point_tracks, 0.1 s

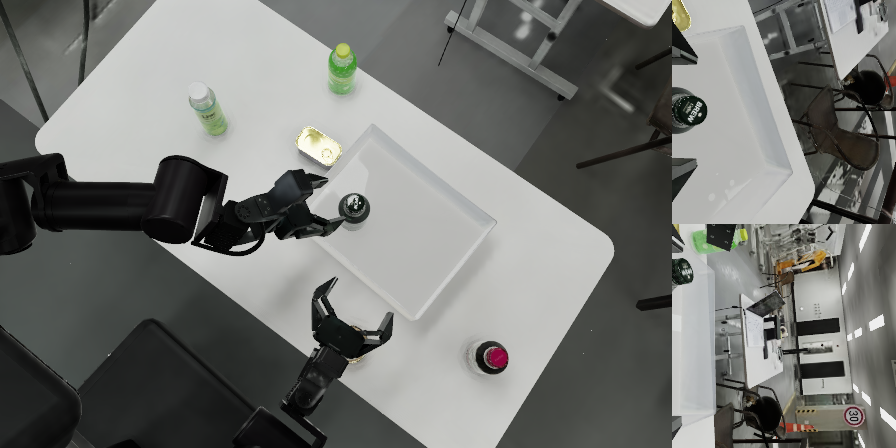R 55 113 1020, 53 -81 25, 84 54 -1, 105. L -10 -40 1050, 74 -19 64, 41 89 -20, 70. Camera 1239, 1 -22 -98
0: (330.9, 348.0, 0.989)
1: (337.1, 269.3, 1.021)
2: (397.2, 308.1, 1.019)
10: (276.6, 214.3, 0.973)
11: (340.5, 224.3, 1.041)
12: (320.3, 180.1, 1.059)

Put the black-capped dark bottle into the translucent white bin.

done
